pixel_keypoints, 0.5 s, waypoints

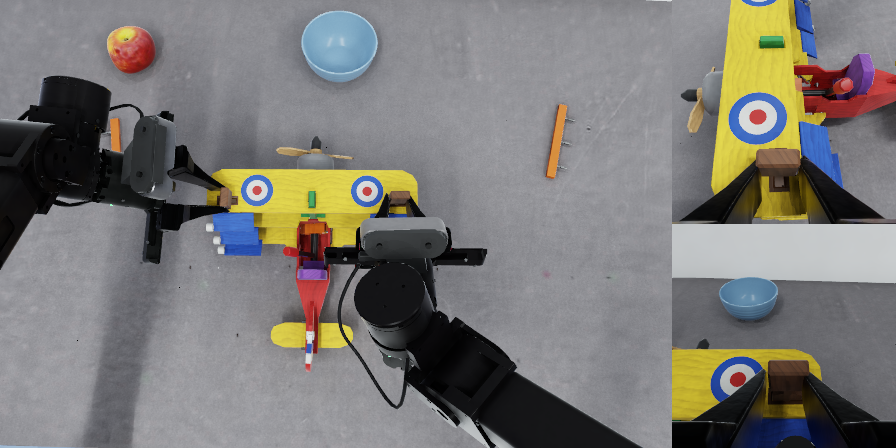R 74 -23 631, 1 -77 64, 100 1 -1, 22. L -142 -32 652, 75 13 64, -5 99 -15, 23. Camera 766, 0 -32 -95

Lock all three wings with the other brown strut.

R571602508550472506577472506 L284433500382480501385441499
